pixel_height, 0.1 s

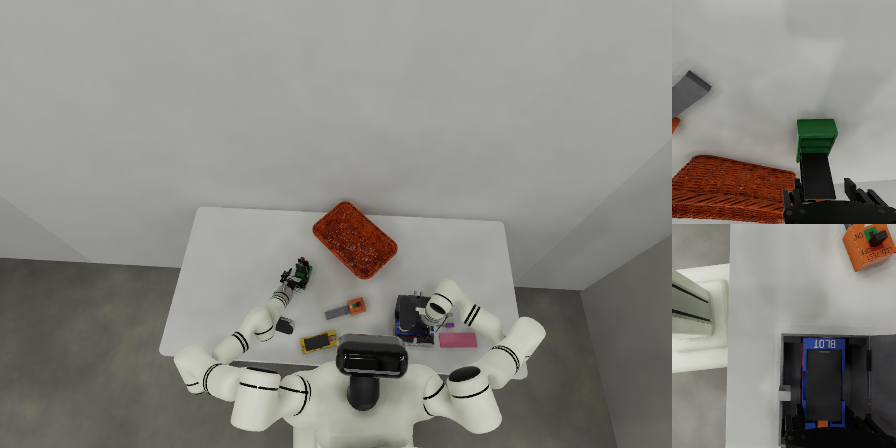R 278 1352 343, 0 100 1, 8 -1 100, 48. L -153 1317 525, 21 64 74, -96 -1 28, 53. Camera 1405, -1 87 48, 100 1 0

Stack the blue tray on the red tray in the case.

R422328043500500500490 L298274088500500500501
